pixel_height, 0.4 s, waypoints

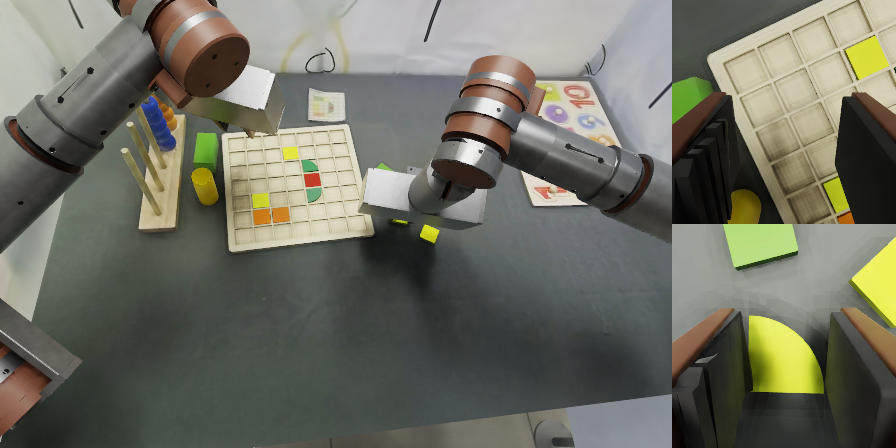R 150 533 305, 6 93 36, 99 0 -15, 24. L -97 454 392, 9 93 36, 97 0 -26, 32. Camera 564, 8 88 46, 100 -9 0

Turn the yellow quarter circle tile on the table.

R401214022500500500496 L238123110500500500499
